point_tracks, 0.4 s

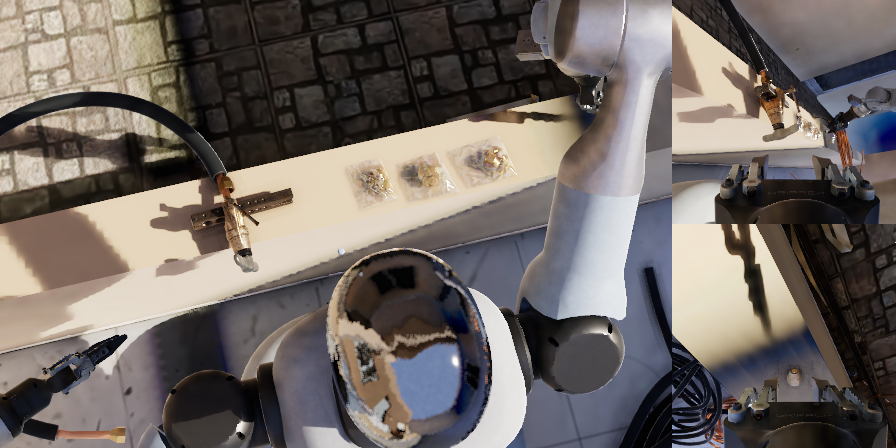R 462 -206 1441, 47 28 84, 22 -96 19, 36. L -325 171 1247, 73 -51 45, 45 -14 -88, 49. Camera 1396, 0 -20 -98
0: (590.0, 73.7, 1.341)
1: (602.7, 118.9, 1.436)
2: (608.0, 88.5, 1.446)
10: (44.7, 387.7, 1.193)
11: (122.0, 339.0, 1.216)
12: (111.9, 340.1, 1.278)

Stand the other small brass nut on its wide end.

0: (590.7, 76.9, 1.350)
1: (603.7, 121.9, 1.445)
2: (608.9, 91.0, 1.456)
10: (44.9, 387.6, 1.193)
11: (122.2, 338.9, 1.216)
12: (112.1, 340.0, 1.278)
